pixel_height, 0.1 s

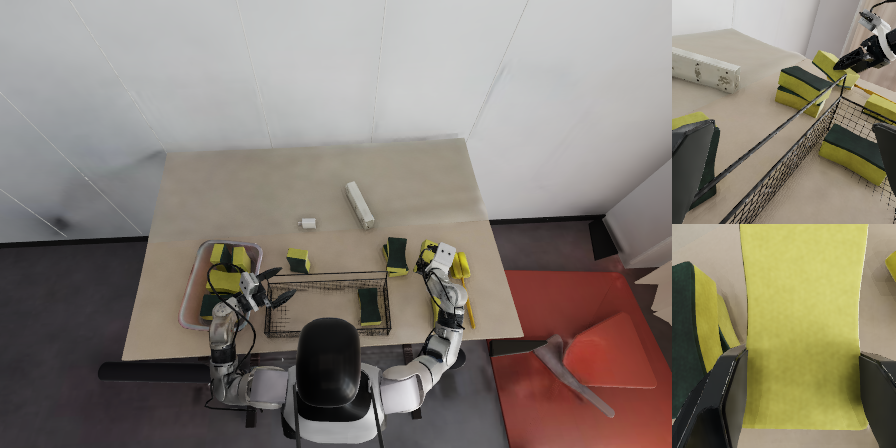R 264 1017 449, 5 75 65, 92 21 -32, 51. L -156 932 366, 84 5 54, 54 -19 -82, 81. Camera 1110, -2 86 50, 100 2 0

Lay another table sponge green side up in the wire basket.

R425259118516491515484 L292273193493502479500
